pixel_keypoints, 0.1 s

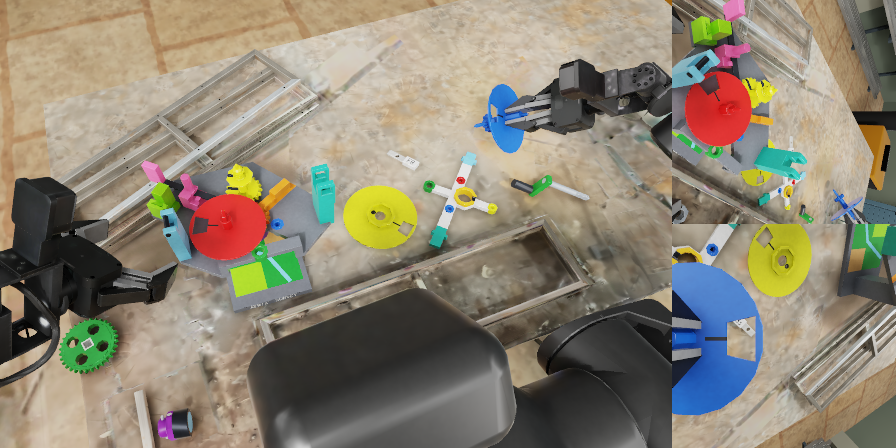R 317 -188 871, -67 5 74, 1 -100 8, 15. L -237 27 626, 43 -30 85, 85 45 -27, 107. Camera 877, 0 -52 -86

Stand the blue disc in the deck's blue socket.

R735298489666337490664320488 L229589500352568500278499500
